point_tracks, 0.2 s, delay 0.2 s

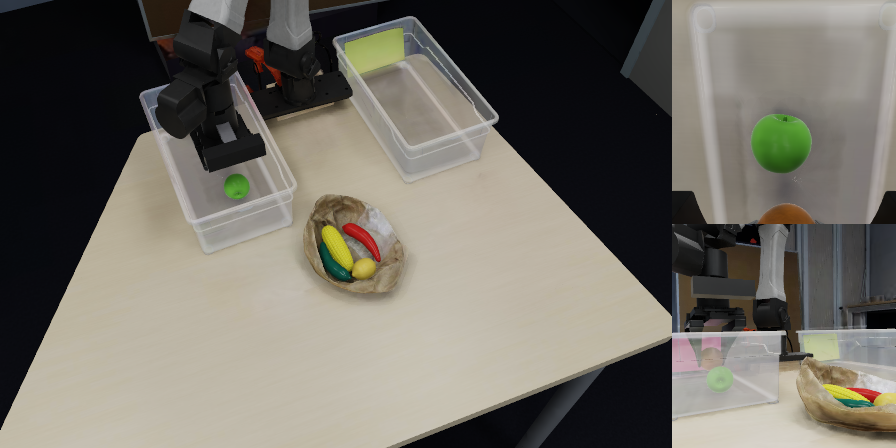R -199 -126 1118, 3 65 76, -92 32 -23, 39. Camera 880, 0 -59 -81
0: (209.6, 97.3, 1.027)
1: (238.2, 147.2, 1.125)
2: (206.1, 157.0, 1.112)

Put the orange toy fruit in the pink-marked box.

0: (207.5, 107.1, 1.040)
1: (224.4, 160.1, 1.132)
2: (213.5, 163.4, 1.127)
